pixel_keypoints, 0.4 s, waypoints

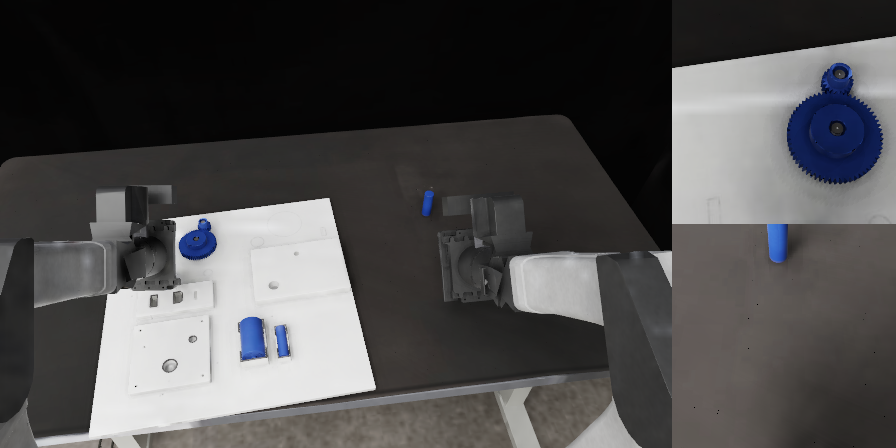R 191 99 831, -9 -2 100, 99 -9 9, 37. L -268 88 851, -1 -1 100, 100 -1 1, 10. Camera 707, -1 -68 -73

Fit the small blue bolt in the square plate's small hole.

R651615501617596503629595499 L306596503339578503327579503
